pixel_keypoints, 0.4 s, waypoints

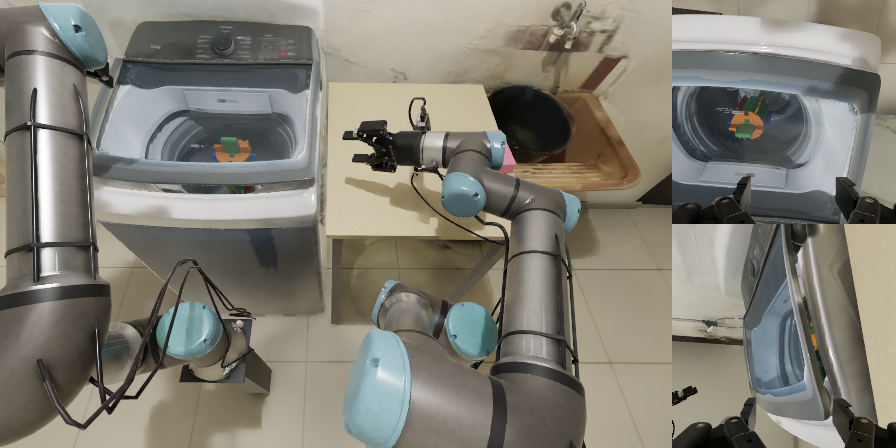R 34 -179 790, -89 -12 44, 32 52 79, 70. L -491 -282 681, 4 8 100, -100 4 3, 75. Camera 1611, 2 -52 -85

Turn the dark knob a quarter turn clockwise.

R565387494510366498521403491 L286194692297257657339241664
